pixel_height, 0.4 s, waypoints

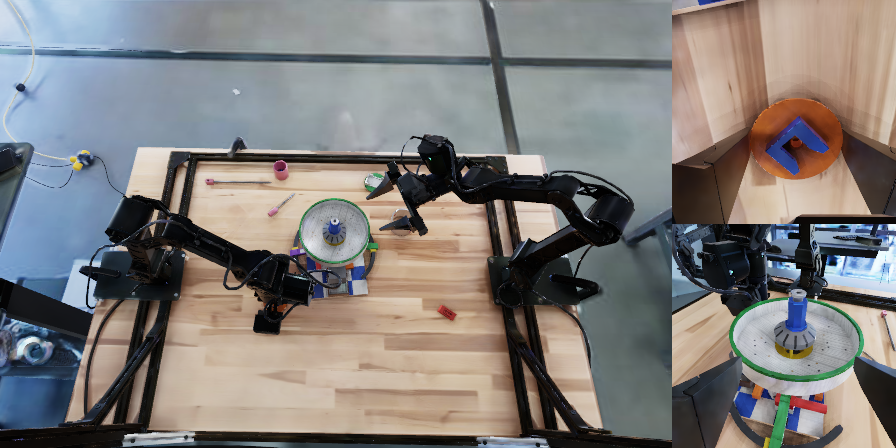R 103 840 422, -89 34 -31, -33 -2 94, 79. L -146 1011 255, 0 100 0, -9 0 -100, 62. Camera 1024, 1 91 42, 100 -1 0

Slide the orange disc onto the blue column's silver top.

R377213186497502501501 L275301017500500500459
